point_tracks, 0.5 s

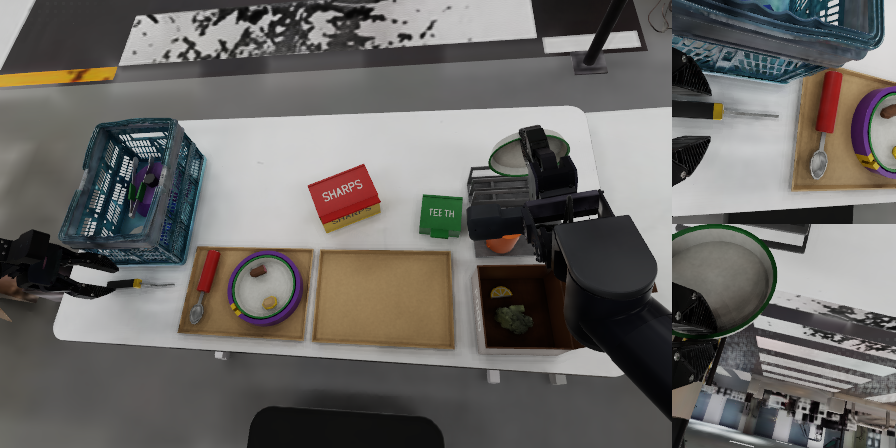R 329 -147 711, 8 -71 70, -33 -69 -65, 5. L -486 119 894, 60 30 74, 4 91 -40, 36. Camera 858, -16 -41 -90
0: (548.5, 182.6, 0.627)
1: (529.4, 143.6, 0.719)
2: (529.0, 131.7, 0.703)
10: (46.5, 267.1, 0.805)
11: (106.7, 292.4, 0.883)
12: (111.4, 267.0, 0.905)

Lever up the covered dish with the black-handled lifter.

0: (547.9, 177.3, 0.639)
1: (528.3, 138.6, 0.730)
2: (527.8, 129.1, 0.717)
10: (51.4, 268.1, 0.814)
11: (110.6, 292.1, 0.894)
12: (115.6, 266.3, 0.913)
